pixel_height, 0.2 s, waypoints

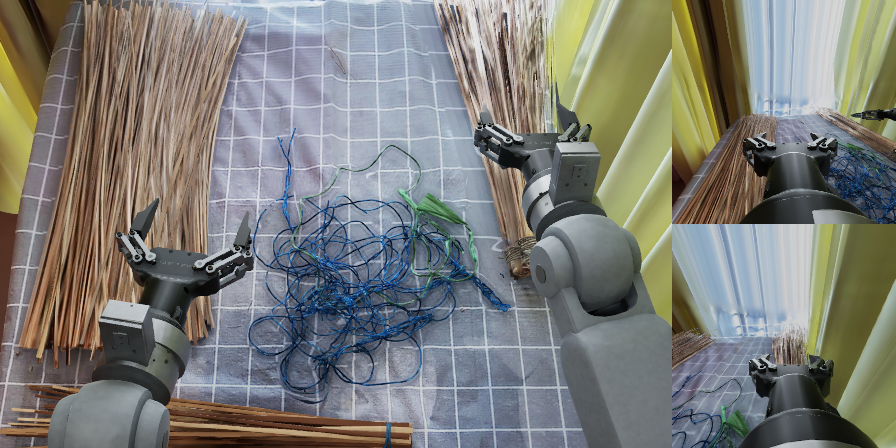R 231 892 605, -3 41 91, 100 2 3, 91. L -149 847 442, 17 29 94, 99 -2 -17, 102. Camera 995, 0 90 44, 100 0 0

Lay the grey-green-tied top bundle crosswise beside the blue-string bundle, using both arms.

R523095099497500498497
